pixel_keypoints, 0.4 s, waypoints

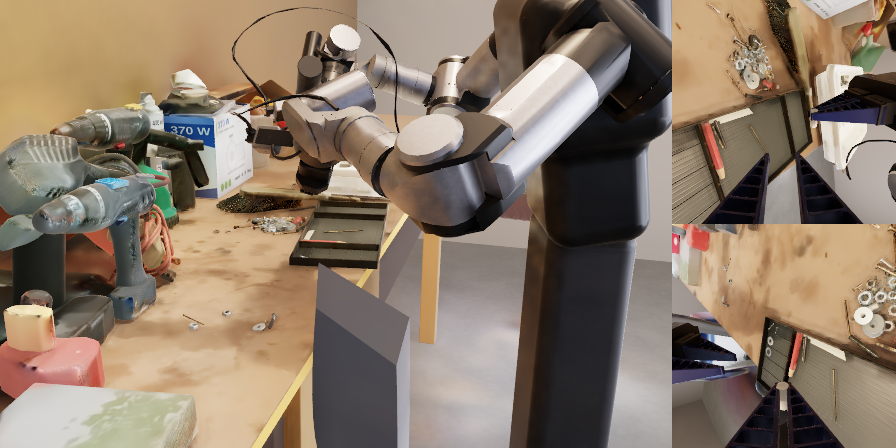R -37 -103 1381, -19 85 -50, -13 48 87, 8. L -33 -83 1289, -12 27 96, 25 -92 29, 25. Camera 459, 0 -95 -31

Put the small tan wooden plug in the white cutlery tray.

R498335525487408537487415532 L489388488486407490478445488
